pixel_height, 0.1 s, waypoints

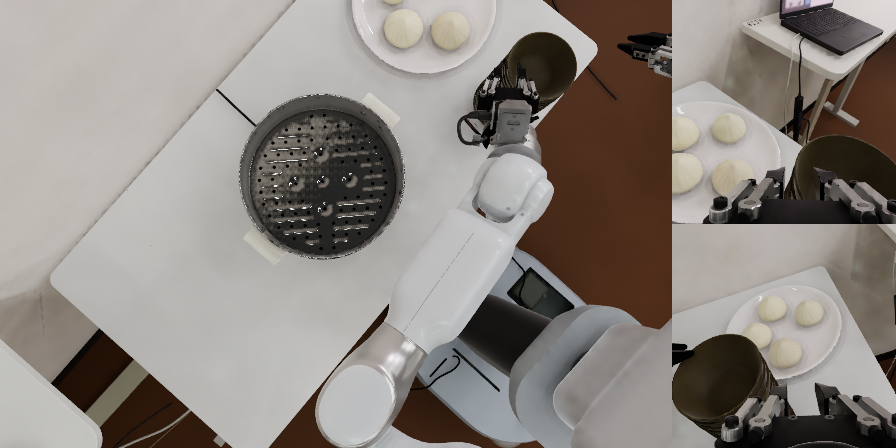R 481 875 349, -55 70 46, 77 22 59, 27. L 297 909 323, 23 58 78, 97 -24 -11, 27. Camera 1201, 0 100 6, 100 0 0

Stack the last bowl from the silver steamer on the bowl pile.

R629043325500501500501 L510073308500500500502
